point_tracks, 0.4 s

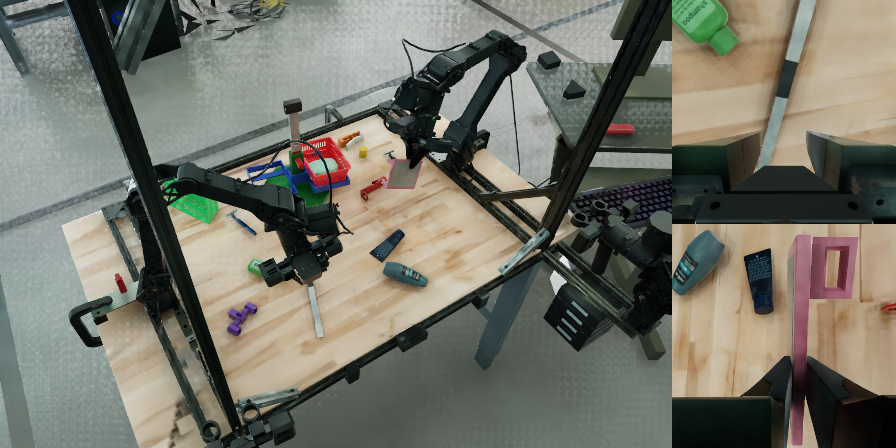R 194 -154 1304, -23 90 37, -55 -44 71, 6. L -64 123 1189, 20 67 72, 89 -43 16, 38. Camera 1036, 0 -67 -74
0: (425.7, 118.4, 1.260)
1: (415.1, 165.9, 1.294)
2: (408.4, 162.2, 1.313)
10: (295.2, 243.6, 1.103)
11: (319.4, 271.0, 1.193)
12: (297.4, 282.1, 1.184)

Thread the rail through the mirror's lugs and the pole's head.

0: (425.7, 118.4, 1.260)
1: (414.2, 165.4, 1.297)
2: (409.1, 162.7, 1.311)
10: (301.5, 241.8, 1.123)
11: (321.4, 276.3, 1.203)
12: (298.2, 283.2, 1.195)
